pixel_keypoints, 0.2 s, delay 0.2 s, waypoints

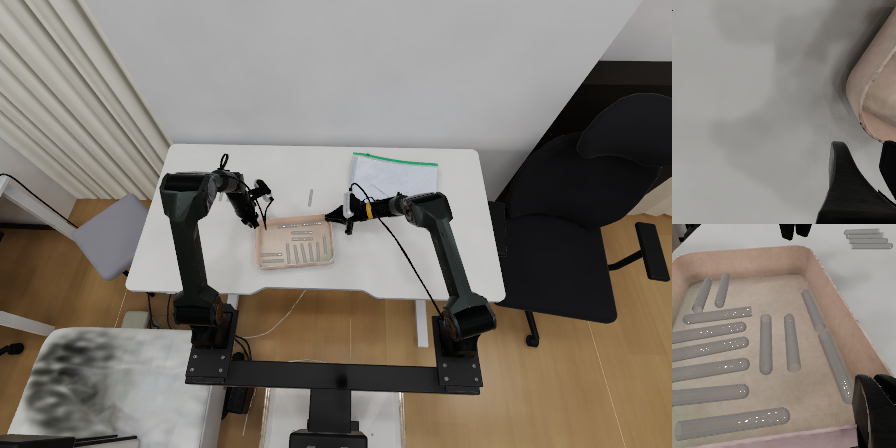R -23 -22 1202, -93 15 33, 3 -88 48, 4. L -285 -9 1186, 4 49 87, 59 69 -42, 20. Camera 1106, -1 -47 -88

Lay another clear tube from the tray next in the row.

R527484502494496507494490503 L410475486422508490419498487
